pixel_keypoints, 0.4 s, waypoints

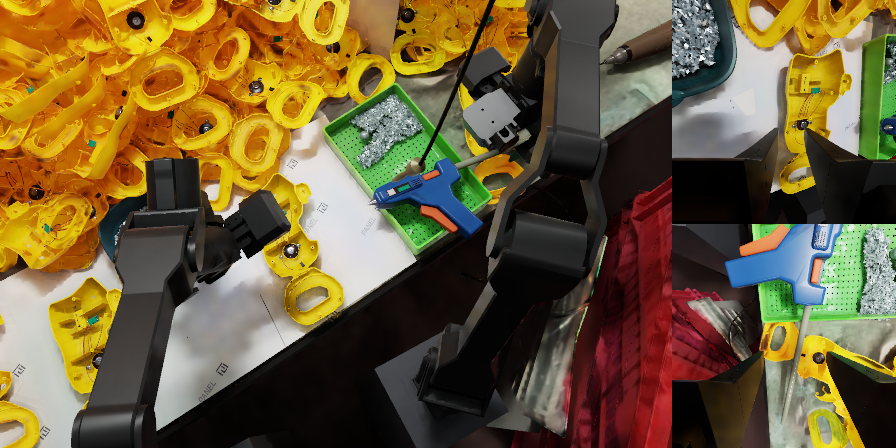R 230 -118 798, -5 38 92, -53 -79 30, 58. L -129 30 793, 25 -1 97, 82 -54 -22, 23. Camera 852, 0 -32 -95

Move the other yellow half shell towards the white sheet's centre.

R695297500680403501648345499 L357541464414520469387548470
